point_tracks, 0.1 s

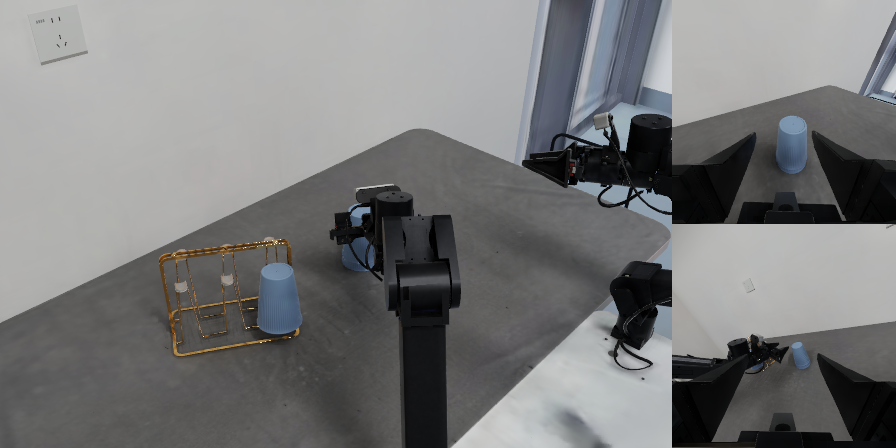R 341 -108 1135, -92 -12 38, 39 -20 90, 90. L 55 -18 1272, -25 -32 92, 97 -15 21, 74. Camera 859, -1 -83 -56
0: (607.6, 167.8, 1.090)
1: (529.0, 165.2, 1.086)
2: (536.9, 157.9, 1.185)
10: (384.0, 235.0, 1.162)
11: (387.6, 211.1, 1.282)
12: (341.1, 218.0, 1.262)

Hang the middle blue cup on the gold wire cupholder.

0: (607.7, 167.8, 1.090)
1: (529.0, 165.2, 1.086)
2: (537.0, 157.9, 1.185)
10: (386.3, 235.7, 1.170)
11: (390.0, 212.7, 1.291)
12: (343.7, 219.4, 1.271)
